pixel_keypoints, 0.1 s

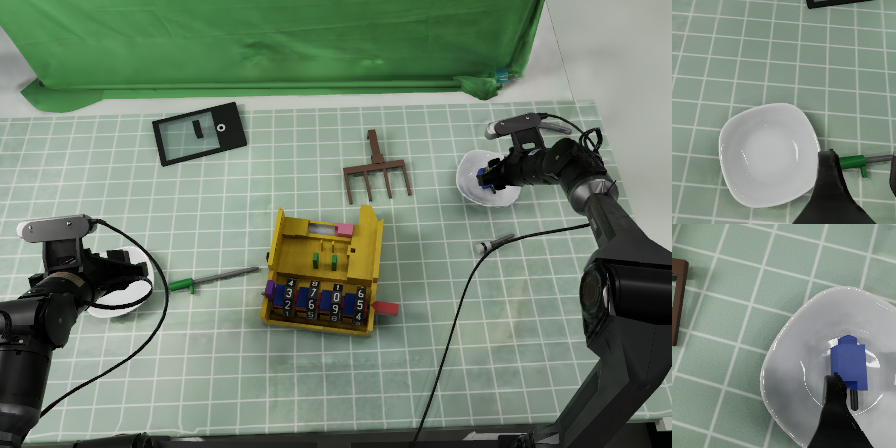R 303 -101 917, -16 -6 98, 95 -29 14, 40. L -329 51 712, -8 -24 97, 99 -11 5, 35. Camera 860, 0 -44 -90

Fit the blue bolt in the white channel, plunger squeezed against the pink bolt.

R689417530640427526671415526 L239598500296549500254555500
